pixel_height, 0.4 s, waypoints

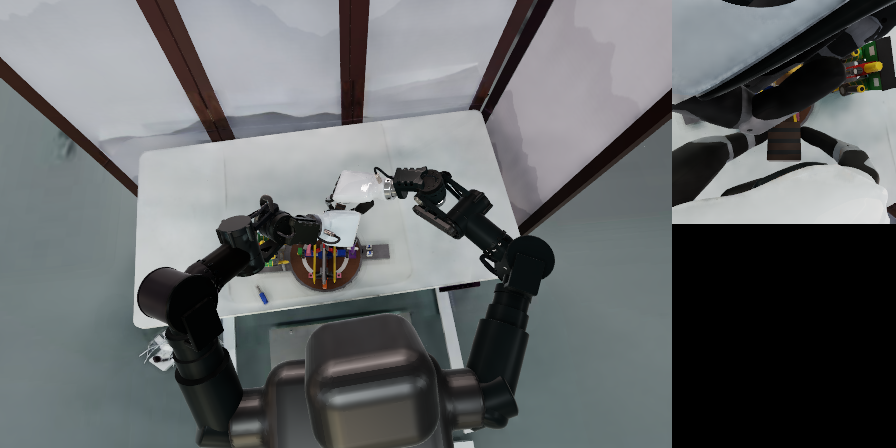R -6 952 397, -29 92 -26, -95 -24 18, 23, tips -30 131 183, -35 170 191, -34 130 137, -57 133 135, -75 133 133. L -13 949 343, -22 94 26, 93 28 -25, 34, tips 49 125 183, 55 174 190, 48 129 136, 70 130 131, 89 132 128. Camera 1244, -1 93 36, 100 2 0

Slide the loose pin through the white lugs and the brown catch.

R339212292500500500477t500500500 L332241299501497500497t500499500i500500500r500500500
